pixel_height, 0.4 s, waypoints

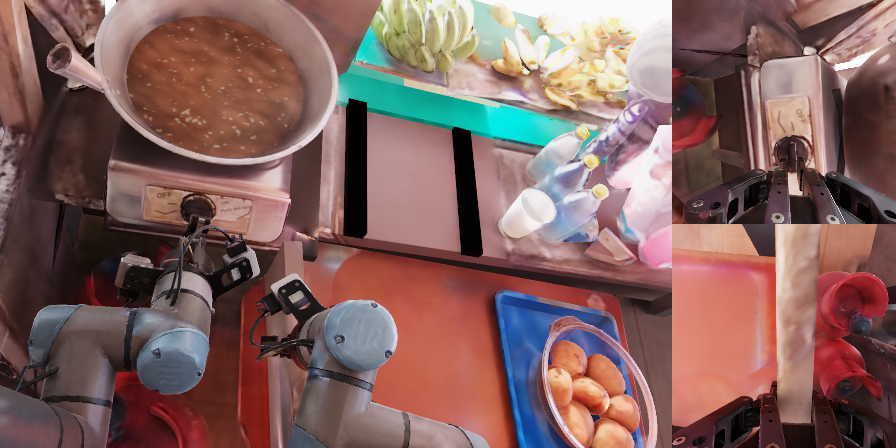R 214 897 250, -1 98 21, -100 1 -8, 31. L 45 880 425, 6 54 84, 12 -84 53, 13. Camera 1065, 27 85 45, 95 -30 0

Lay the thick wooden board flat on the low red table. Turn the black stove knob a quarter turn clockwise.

R295348168500500500469 L195228189500500500499
